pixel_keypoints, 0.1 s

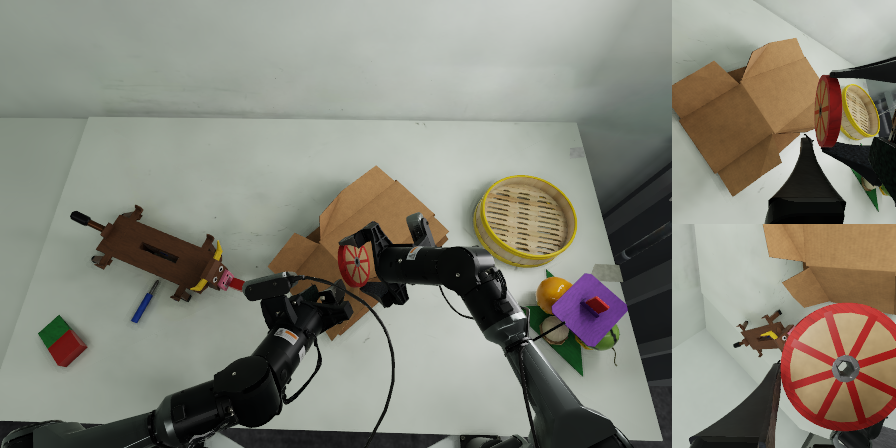R 39 71 738, -64 6 76, 39 88 26, 89. L -16 107 674, 38 -41 83, 83 -24 -50, 45. Camera 943, -2 -43 -91

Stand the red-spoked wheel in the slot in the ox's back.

R574559507515533514530582499 L460669496510595496480603494
